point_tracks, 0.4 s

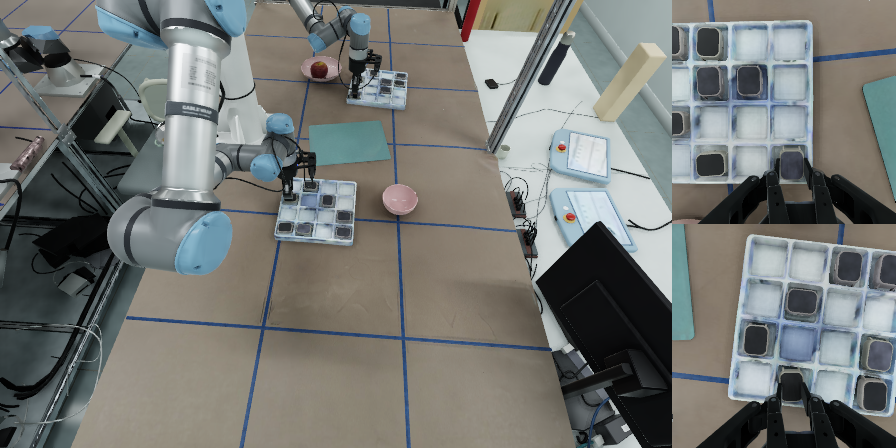R -162 -102 1236, -2 58 82, 6 82 -57, 31. L 89 -591 1589, -1 57 82, -16 81 -57, 38. Camera 995, 2 -57 -82
0: (286.4, 170.9, 1.138)
1: (289.8, 189.3, 1.251)
2: (289.6, 200.5, 1.222)
10: (357.4, 67.9, 1.490)
11: (354.8, 96.7, 1.572)
12: (356.5, 89.0, 1.605)

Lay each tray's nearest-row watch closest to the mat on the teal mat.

0: (286.5, 169.6, 1.135)
1: (289.9, 191.4, 1.239)
2: (289.8, 195.9, 1.227)
10: (357.4, 66.9, 1.486)
11: (355.5, 93.3, 1.578)
12: (356.0, 90.6, 1.590)
